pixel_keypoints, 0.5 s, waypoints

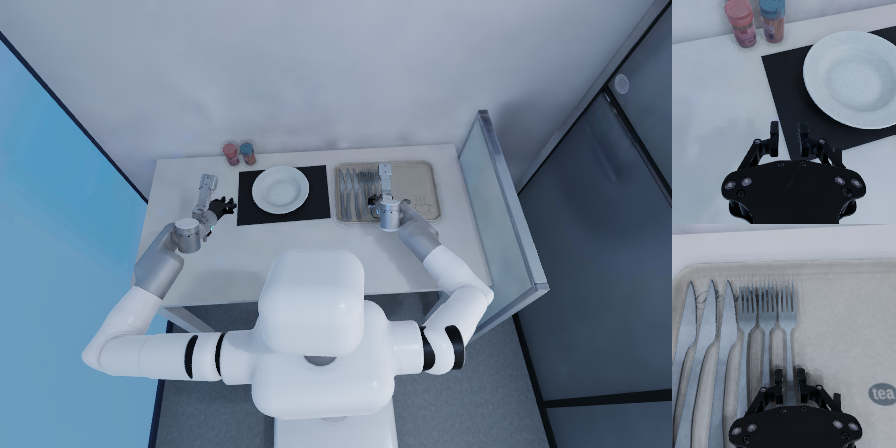R 156 -98 1349, -3 -29 96, 100 -5 2, 16. L -363 -77 1219, 15 -44 89, 98 15 -9, 20. Camera 1165, -1 -47 -88

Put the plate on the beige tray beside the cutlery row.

R547468482538456483545454482 L375488500398467500385464500
